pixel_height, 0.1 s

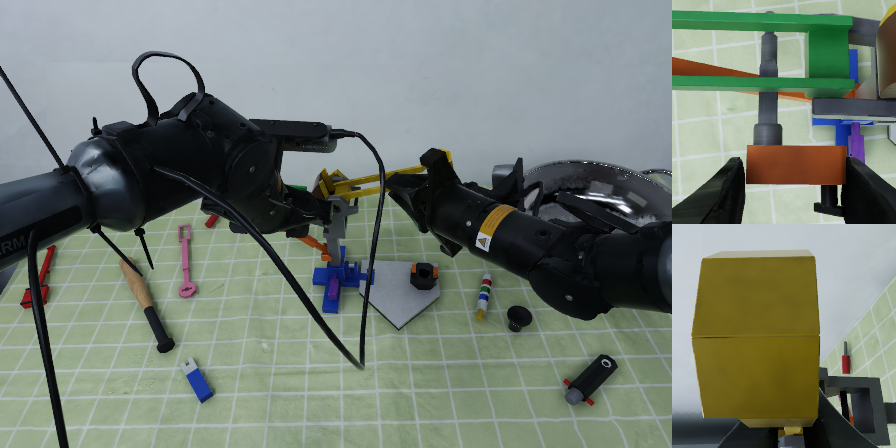R 58 335 396, -61 20 77, 26 96 -5, 9. L -94 366 374, 2 87 49, 99 4 -12, 41. Camera 547, -5 70 71, 100 7 0

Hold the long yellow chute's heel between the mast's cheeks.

R398189210501500501491 L281224182500500500459
